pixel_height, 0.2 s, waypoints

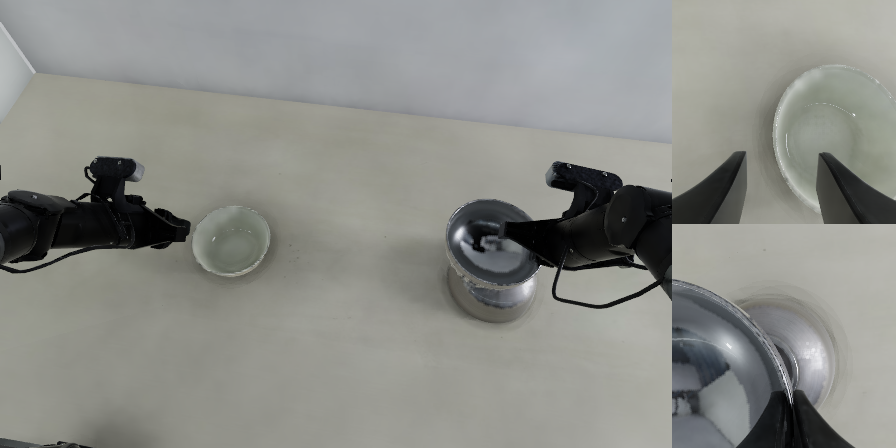R 284 587 298, -5 94 33, 97 12 -20, 4. L -250 620 360, 41 79 45, 90 -28 -33, 36. Camera 728, 0 86 50, 100 0 0

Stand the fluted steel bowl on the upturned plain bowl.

R558252140500500500496 L171225108500500500499
